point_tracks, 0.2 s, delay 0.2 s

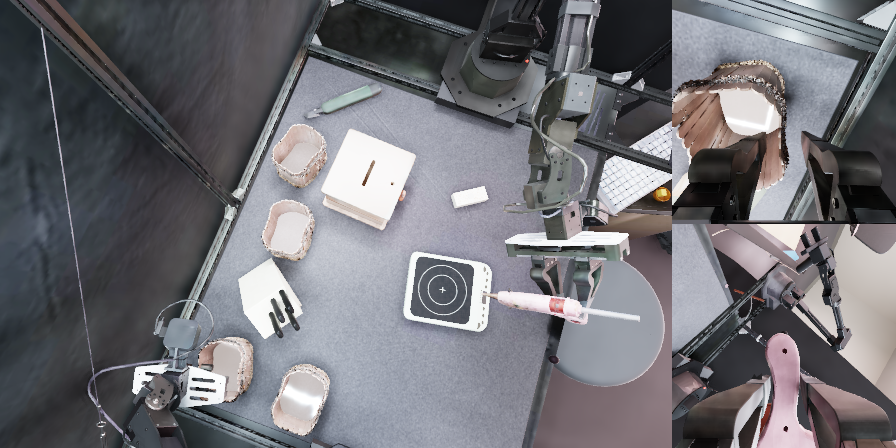R 336 124 595, 21 97 13, 61 -3 -79, 22. L -262 275 794, 1 4 100, -100 -9 2, 32. Camera 914, 0 -21 -98
0: (559.1, 229.5, 0.579)
1: (555.7, 308.6, 0.612)
2: (587.1, 312.8, 0.578)
10: (173.4, 391.0, 0.674)
11: (185.5, 366.8, 0.795)
12: (212.2, 369.5, 0.794)

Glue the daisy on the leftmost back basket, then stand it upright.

0: (559.1, 229.6, 0.579)
1: (563.6, 309.7, 0.603)
2: (578.4, 311.7, 0.587)
10: (174.1, 392.3, 0.675)
11: (194.6, 369.0, 0.795)
12: (205.0, 370.0, 0.795)
